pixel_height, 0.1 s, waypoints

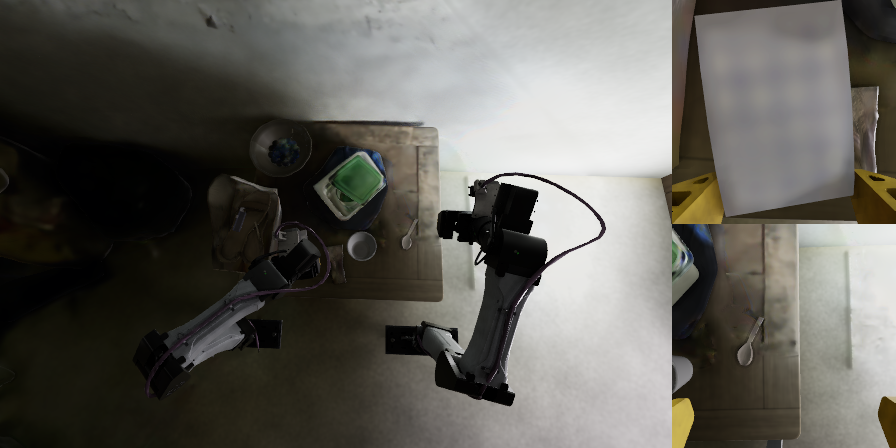R 287 747 209, 2 89 46, 100 0 -5, 94. L -119 934 149, 11 92 37, 98 -17 12, 63. Camera 1050, -2 96 26, 100 2 0

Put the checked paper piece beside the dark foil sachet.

R468221303 L302264059504513510494
